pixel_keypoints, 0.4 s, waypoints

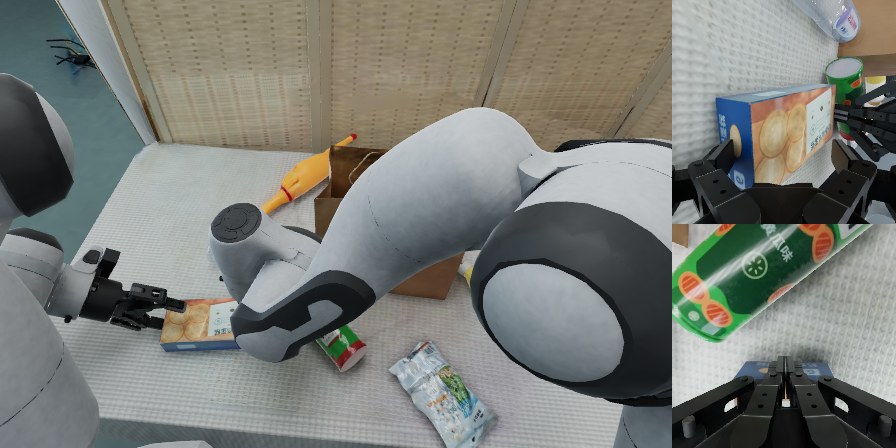R -143 186 799, -3 58 82, 5 82 -57, 1. L -318 181 784, 80 35 49, 60 -52 -60, 85. Camera 789, 3 -63 -78

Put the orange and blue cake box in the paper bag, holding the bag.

R420600499428634497428644501 L264600449343609450324642454
